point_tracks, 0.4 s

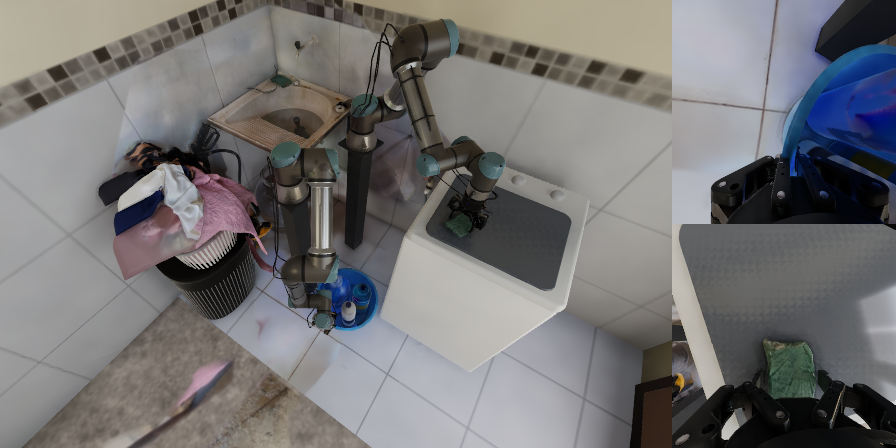R 480 0 1203, 0 61 79, 64 61 -47, 87. L -20 581 1827, 16 34 93, 41 -88 25, 9. Camera 1001, 0 -61 -79
0: (471.8, 203.2, 1.108)
1: (449.8, 215.7, 1.229)
2: (472.9, 232.7, 1.178)
10: (328.9, 322.9, 1.716)
11: (333.7, 321.4, 1.830)
12: (331.6, 326.1, 1.823)

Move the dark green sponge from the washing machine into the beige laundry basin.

0: (471.7, 203.1, 1.109)
1: (453.8, 218.6, 1.220)
2: (468.3, 229.4, 1.188)
10: (328.9, 322.8, 1.716)
11: (333.4, 322.1, 1.829)
12: (331.9, 325.4, 1.824)
